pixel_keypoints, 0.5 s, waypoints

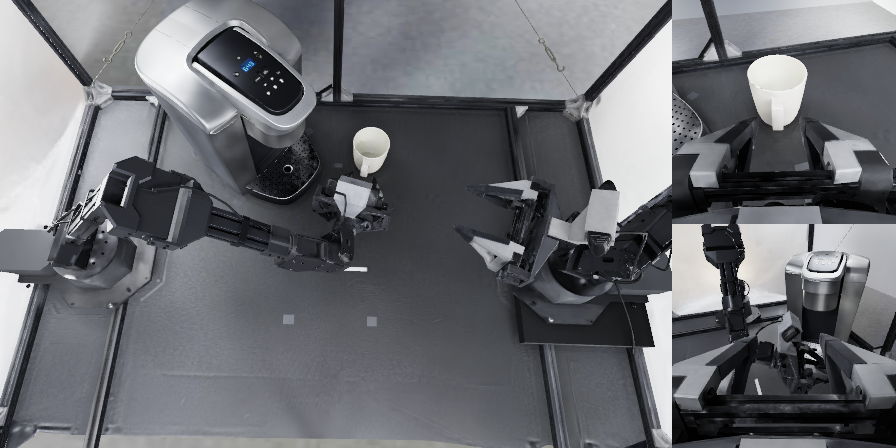R 190 -21 597, -93 -35 12, 36 -87 32, 58. L 53 -92 854, 24 -73 64, 96 25 -8, 40. Camera 866, 2 -35 -94

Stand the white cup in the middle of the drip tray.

R714522500625516498639442501 L517484537541429535517420533
